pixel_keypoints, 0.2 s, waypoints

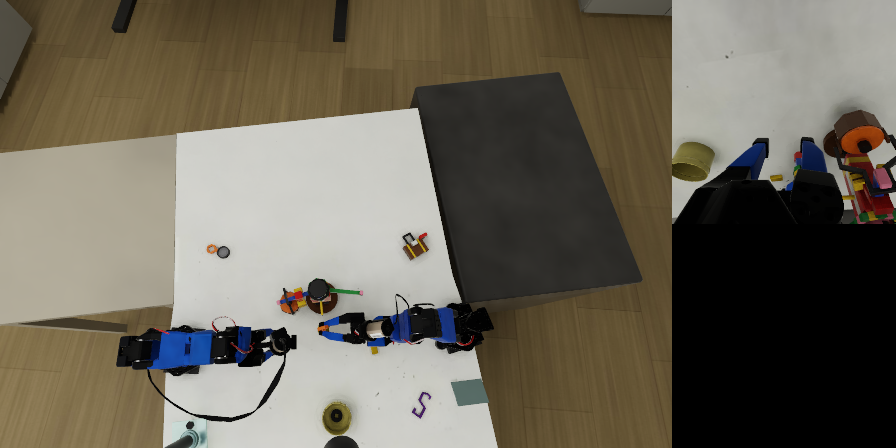R -24 241 788, -100 3 3, -2 -94 35, 9. L -139 252 761, 38 29 88, -2 -95 33, 31. Camera 894, -1 -33 -94

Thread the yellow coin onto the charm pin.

R544656506489663509489649504 L400677500
